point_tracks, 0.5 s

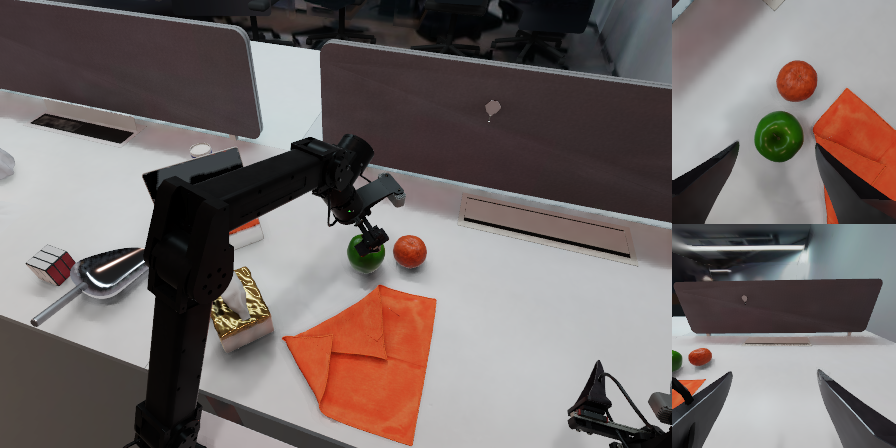R 396 205 518, 28 -71 64, 96 20 -20, 88. L 60 19 793, 39 49 78, 40 67 -62, 87. Camera 697, 0 -69 -73
0: (658.5, 483.1, 0.441)
1: (591.8, 368.5, 0.529)
2: (682.7, 391.3, 0.508)
10: (343.4, 202.0, 0.699)
11: (378.5, 252.6, 0.759)
12: (354.5, 216.2, 0.826)

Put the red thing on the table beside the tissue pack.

0: (658.5, 483.1, 0.441)
1: (591.8, 368.4, 0.529)
2: (682.7, 391.2, 0.507)
10: (369.5, 199.6, 0.714)
11: (400.3, 253.3, 0.767)
12: (379.8, 216.1, 0.838)
